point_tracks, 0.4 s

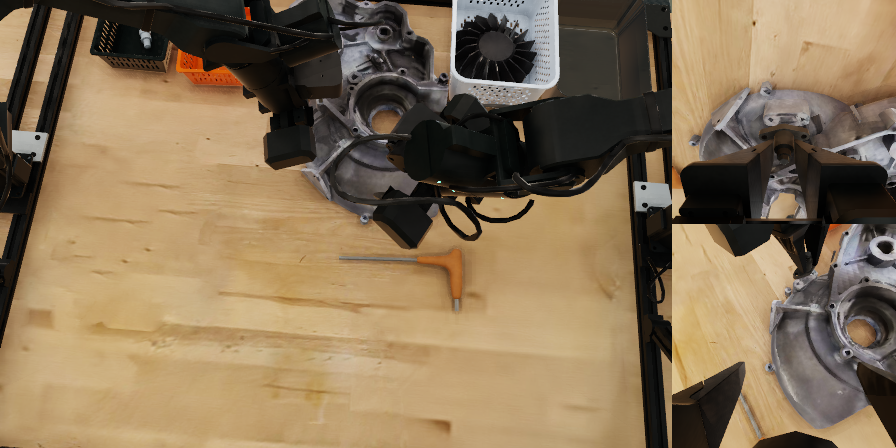R 79 -65 772, -51 -7 86, 56 -79 27, 80. L -42 -142 861, 33 28 90, -9 -94 32, 16. Camera 849, 1 -32 -95
0: (467.2, 170.8, 0.669)
1: (378.3, 202.8, 0.759)
2: (421.4, 140.7, 0.785)
10: (267.7, 77.8, 0.753)
11: (304.7, 108.7, 0.867)
12: (306.7, 132.1, 0.855)

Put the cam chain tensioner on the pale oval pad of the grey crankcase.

0: (467.0, 170.8, 0.669)
1: (378.2, 202.8, 0.759)
2: (421.5, 140.7, 0.785)
10: (269.5, 79.6, 0.761)
11: (305.6, 115.6, 0.873)
12: (306.3, 128.5, 0.866)
